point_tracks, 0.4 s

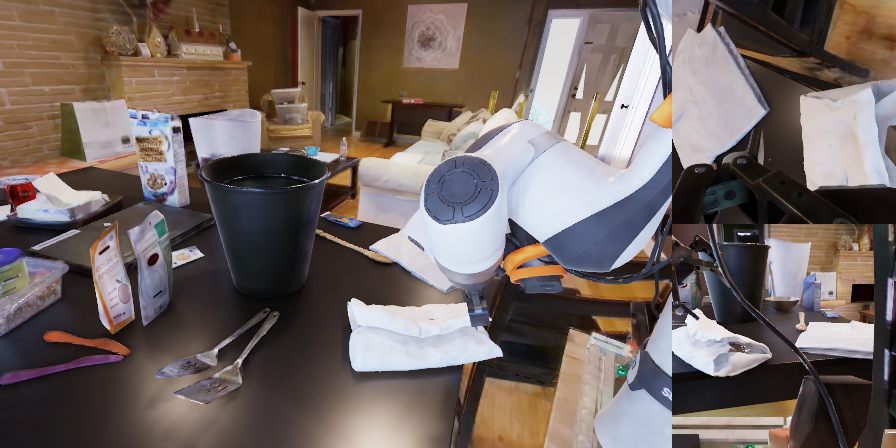R 237 109 627, 35 41 84, 3 89 -45, 89. Camera 481, 3 -91 -41
0: (469.4, 265.2, 0.526)
1: (466.2, 257.5, 0.651)
2: (478.9, 318.2, 0.602)

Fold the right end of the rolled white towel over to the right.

0: (474.4, 285.4, 0.530)
1: (469.7, 267.3, 0.655)
2: (483.1, 329.0, 0.615)
